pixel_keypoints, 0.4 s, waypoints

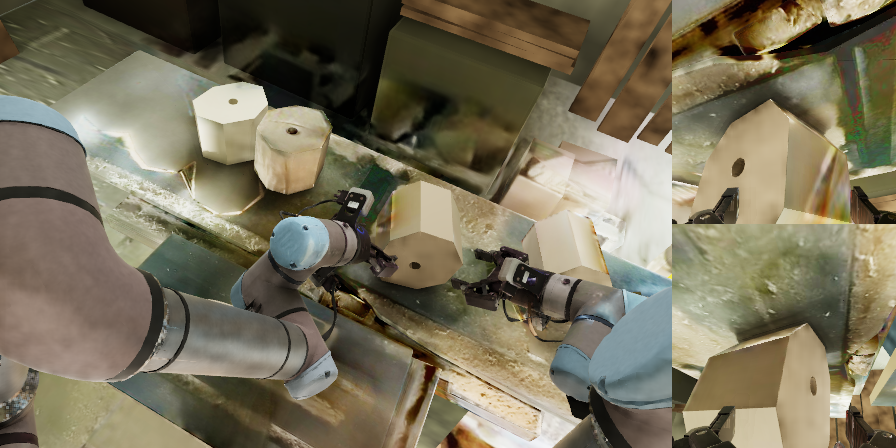R 259 88 930, -69 -20 69, -66 57 -49, 88. L 84 40 926, 47 4 88, -63 -69 36, 88. Camera 868, 11 -61 -78

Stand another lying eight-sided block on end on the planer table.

R681591513638544512611590511 L523535499534507498567567496
